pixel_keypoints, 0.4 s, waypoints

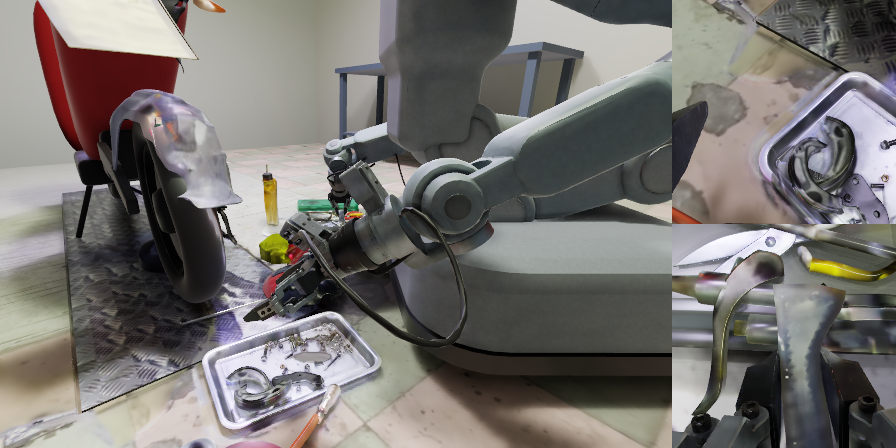R 22 -35 1346, 6 65 75, 100 -4 -4, 21. L -109 111 501, -79 48 38, 25 -32 91, 101. Camera 497, 0 -94 -33

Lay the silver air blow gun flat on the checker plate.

R476443423472482422478481426
